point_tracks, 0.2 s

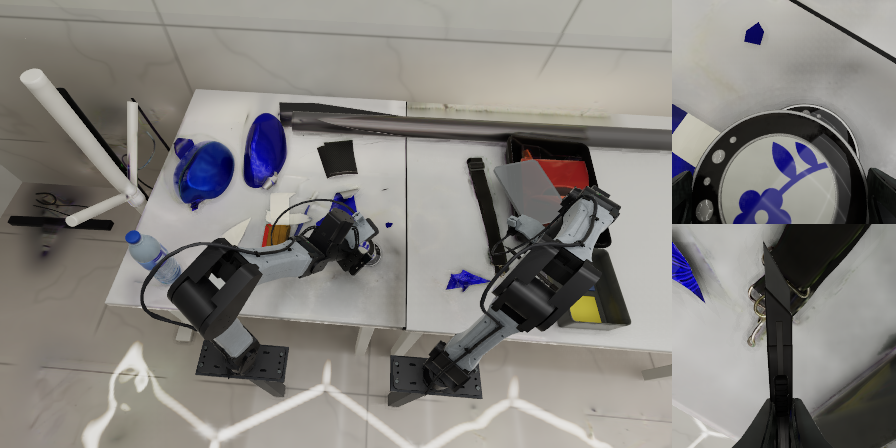R 475 97 898, -2 53 85, 79 -52 34, 9. L 60 58 974, 55 -1 84, 58 73 -36, 84. Camera 931, 0 -50 -87
0: (557.3, 239.8, 0.796)
1: (527.3, 267.2, 0.893)
2: (534.6, 260.6, 0.903)
10: (333.7, 249.0, 0.874)
11: (370.7, 260.9, 0.955)
12: (347.2, 231.3, 0.993)

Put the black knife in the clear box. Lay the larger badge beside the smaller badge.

0: (574.2, 244.5, 0.777)
1: (543.2, 268.9, 0.879)
2: (549.4, 265.1, 0.883)
10: (346.7, 246.2, 0.866)
11: (382.9, 254.3, 0.948)
12: (360.9, 227.7, 0.980)
